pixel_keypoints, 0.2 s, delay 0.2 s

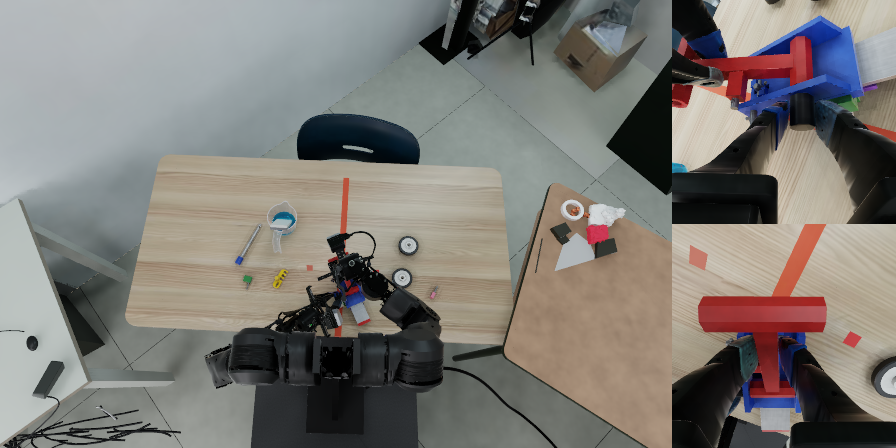R 19 131 1258, -10 11 99, 92 -37 13, 14. L 3 220 1263, 68 -43 60, 32 90 28, 18. Camera 1324, -1 -35 -94

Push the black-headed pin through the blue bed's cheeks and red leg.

R512565501504567502510564500 L475642501505612498503604502
